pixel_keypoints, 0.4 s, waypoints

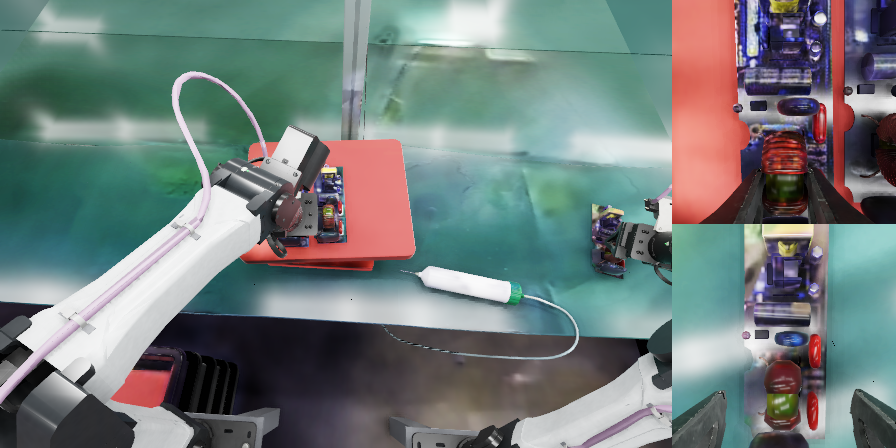R 588 46 684, 12 5 99, 96 26 -13, 63. L -82 -8 605, -3 7 100, 100 -1 3, 22. Camera 696, 0 -44 -90

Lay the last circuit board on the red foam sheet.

R835543521762531518808550517 L443482500461491500445491501
